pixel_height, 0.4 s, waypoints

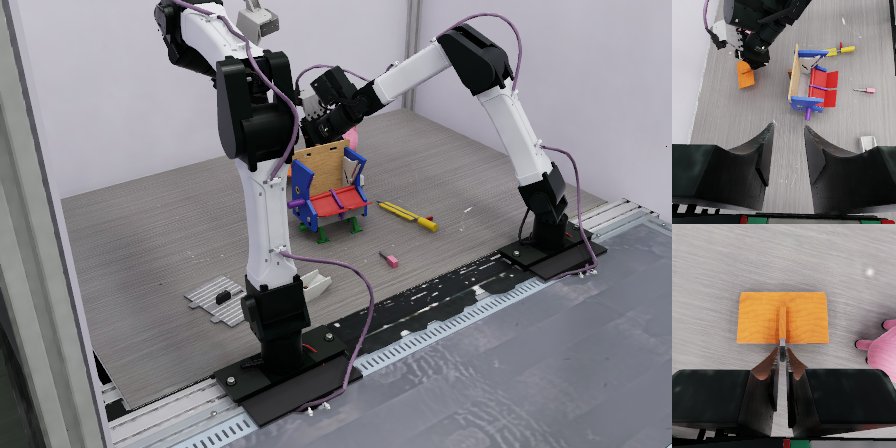R -54 690 1481, -56 65 51, 66 -3 75, 6. L -134 434 1198, 64 46 62, 62 18 -77, 34. Camera 745, 0 50 86, 100 0 0

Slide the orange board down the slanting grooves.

R328099195545492479494 L259096310500500500501
